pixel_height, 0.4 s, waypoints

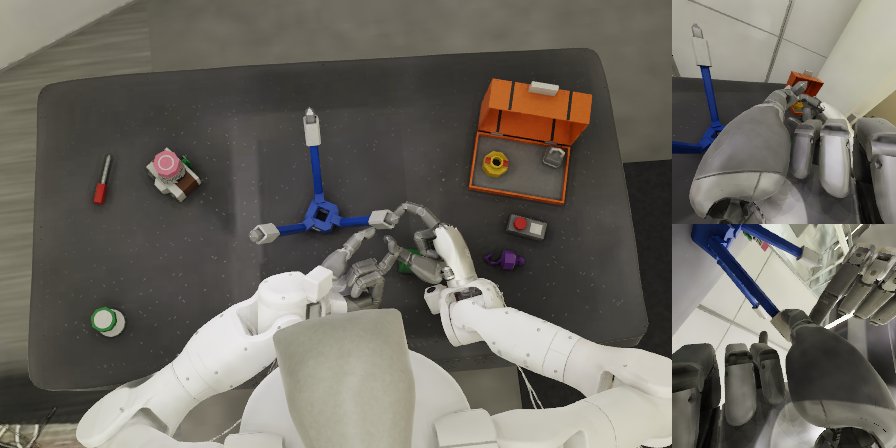R 103 1392 343, -92 12 37, -37 3 -93, 37, tips -50 -75 197, -47 -119 196, -23 -77 97, -4 -81 91, 15 -88 82. L 78 1339 310, 54 -21 82, 79 46 -40, 32, tips -45 77 197, -43 117 197, -21 75 100, -1 76 94, 18 83 84. Camera 1538, 0 97 24, 100 0 0

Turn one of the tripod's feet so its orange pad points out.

R372221139500501503499 L393220208499501500502t500500500i500500500
